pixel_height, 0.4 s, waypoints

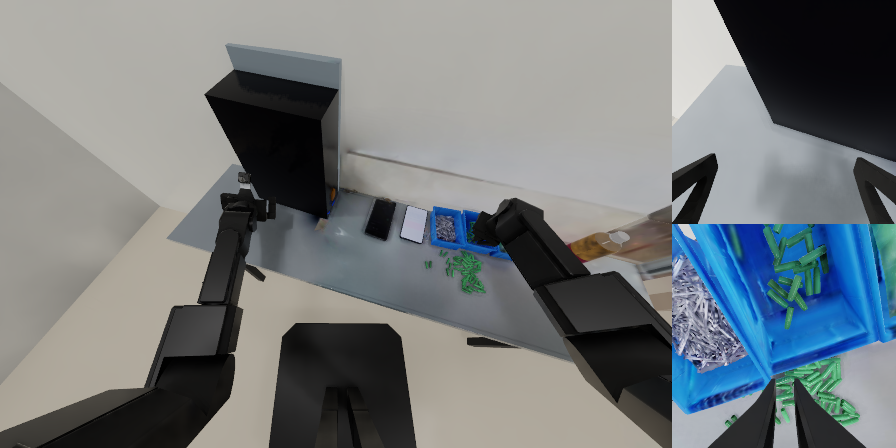R 446 575 278, 3 100 7, 81 2 -59, 13. L -259 509 390, -13 53 84, 98 18 4, 99. Base. Camera 655, 0 86 51, 100 0 0

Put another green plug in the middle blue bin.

R455269047494464504499 L254199146500500500499 B500500500
